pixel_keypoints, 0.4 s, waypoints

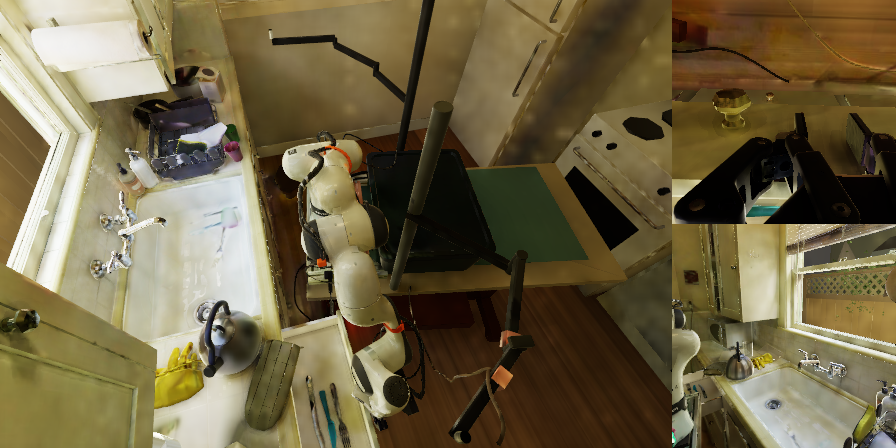R 120 621 1060, -9 60 80, 28 78 -56, 35. Camera 1273, 0 -58 -81

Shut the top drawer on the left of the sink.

R515777493503775484506798489
